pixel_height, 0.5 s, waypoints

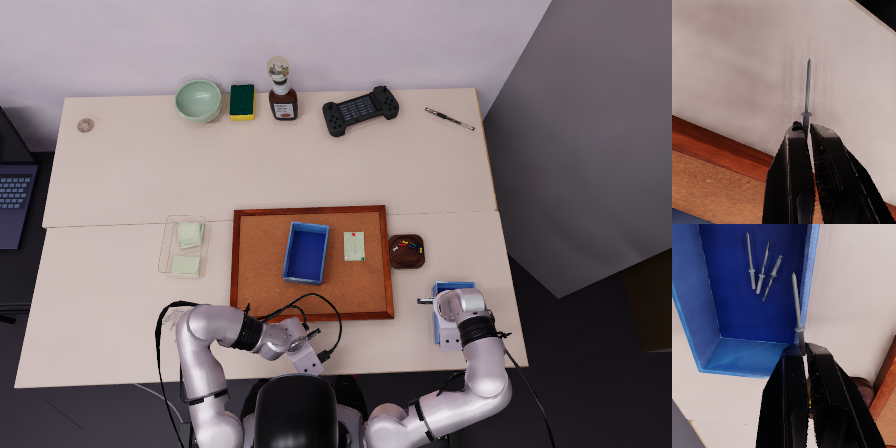R 249 1037 190, 8 99 13, -100 9 -4, 4. L -85 1086 115, -2 100 -2, -84 -3 -55, 4. Camera 1130, 1 94 35, 100 -1 0

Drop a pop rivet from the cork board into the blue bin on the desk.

R459306056507528498496 L313347017501476499496
